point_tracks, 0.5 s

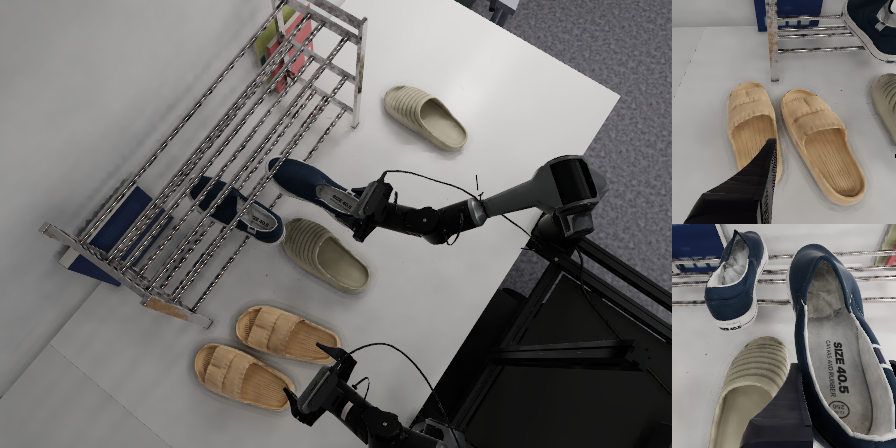R 29 -41 1094, -74 -21 65, 49 -82 29, 67. L -59 288 956, -64 -31 70, 60 -77 22, 99. Camera 1193, 0 -27 -96
0: (391.6, 216.1, 1.016)
1: (339.2, 221.5, 1.081)
2: (357.8, 190.2, 1.106)
10: (346.4, 404.5, 0.872)
11: (324.7, 345.1, 0.969)
12: (287.5, 395.3, 0.943)

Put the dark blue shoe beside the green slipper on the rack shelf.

0: (353.5, 215.0, 1.025)
1: (309.9, 209.2, 1.099)
2: (321.4, 193.0, 1.110)
10: (346.3, 404.6, 0.872)
11: (324.8, 345.0, 0.969)
12: (287.4, 395.4, 0.943)
